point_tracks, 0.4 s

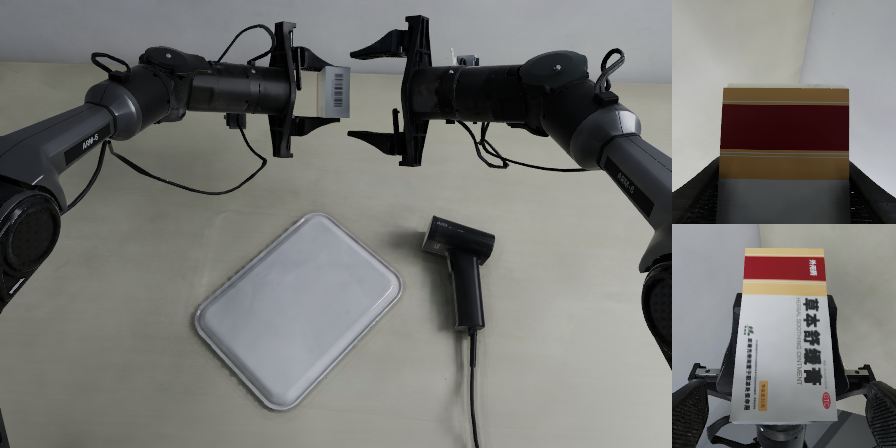R 32 -157 627, -80 -13 58, -2 98 20, 87. L -10 -173 691, 81 -9 58, 4 -98 -21, 59. Camera 704, 0 -50 -87
0: (453.9, 93.7, 0.557)
1: (363.2, 48.9, 0.617)
2: (360.5, 139.7, 0.638)
10: (247.2, 89.2, 0.621)
11: (329.7, 64.4, 0.682)
12: (327.2, 124.8, 0.699)

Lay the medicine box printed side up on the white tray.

0: (423.6, 93.8, 0.579)
1: (339.8, 52.0, 0.640)
2: (337.3, 135.4, 0.660)
10: (246.9, 88.1, 0.619)
11: (329.8, 64.6, 0.680)
12: (327.6, 121.6, 0.696)
